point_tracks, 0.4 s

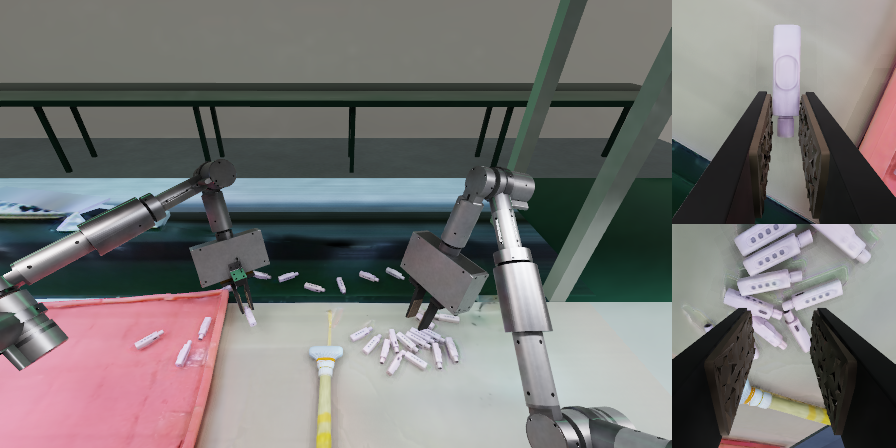R 168 190 650, -23 88 43, 48 48 -73, 27. L -206 185 730, 22 95 21, -86 29 -42, 13. Base. Camera 615, 0 -83 -55
0: (440.2, 269.5, 0.598)
1: (411.0, 309.7, 0.667)
2: (426.6, 326.0, 0.632)
10: (230.7, 256.0, 0.705)
11: (238.5, 308.0, 0.723)
12: (252.6, 302.3, 0.737)
base: (0.000, 0.000, 0.000)

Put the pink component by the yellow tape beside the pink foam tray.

0: (440.1, 269.5, 0.598)
1: (410.9, 309.8, 0.667)
2: (426.6, 326.1, 0.632)
10: (237.7, 256.7, 0.712)
11: (239.6, 308.6, 0.729)
12: (253.2, 305.8, 0.736)
